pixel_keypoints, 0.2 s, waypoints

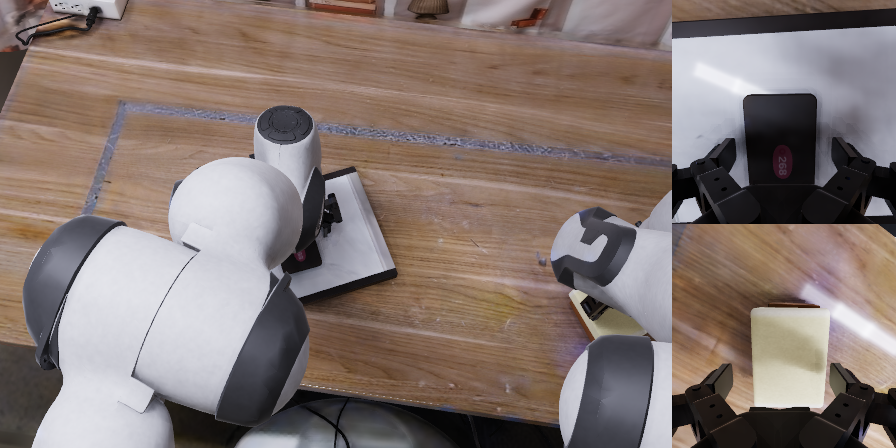R 422 116 1120, 1 44 90, -91 37 -17, 85. L -64 23 1217, 0 45 89, 96 -25 13, 85. Camera 1131, 0 -45 -90

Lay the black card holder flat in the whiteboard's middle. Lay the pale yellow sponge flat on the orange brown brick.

R827540434824574441761614440 L452441455487486459425509459
